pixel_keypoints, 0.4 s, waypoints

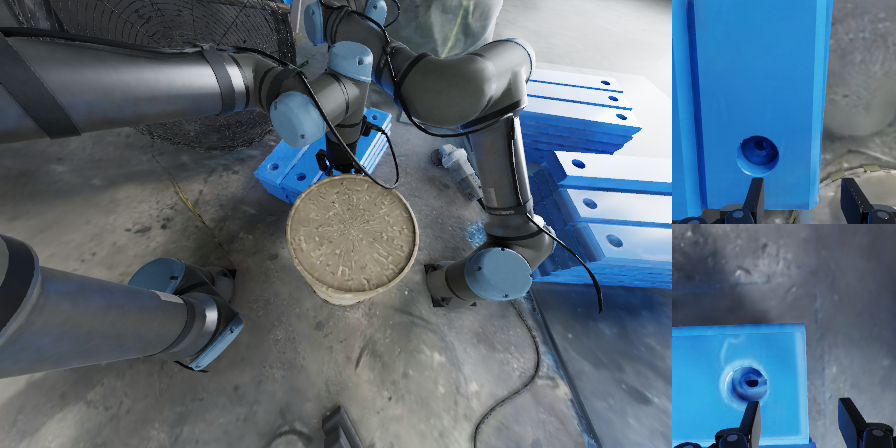R -12 -572 791, -15 36 92, 45 -81 39, 55. L 9 -127 581, -3 45 89, 89 42 -18, 54. Camera 630, 1 -42 -91

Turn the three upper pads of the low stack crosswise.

R501246496492304500499292494 L505394500514447498491431501
